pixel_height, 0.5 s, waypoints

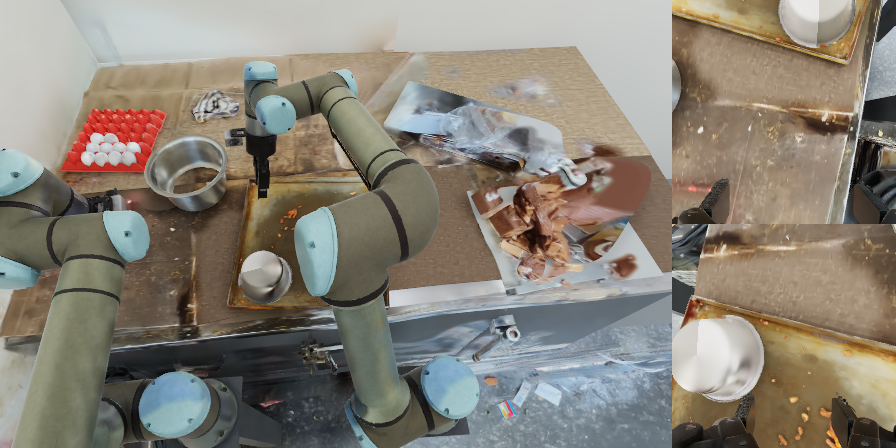R -211 856 628, -13 93 -34, -26 30 92, 58. L -477 753 399, 3 99 13, 27 12 -96, 87. Camera 1051, -1 86 51, 100 1 0

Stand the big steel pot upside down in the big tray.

R208185180556478503499 L103247305515494504501
